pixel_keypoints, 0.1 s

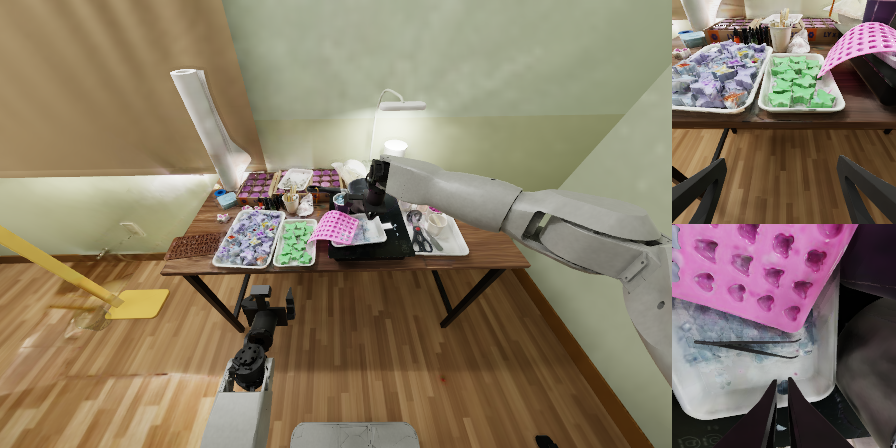R 125 -26 791, -6 61 79, -2 -79 61, 9. L -181 202 636, -2 -46 89, 100 -2 1, 89. Camera 670, -1 -69 -72

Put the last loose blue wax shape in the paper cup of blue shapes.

R536434468530475478529470470 L429655503458601502422602502
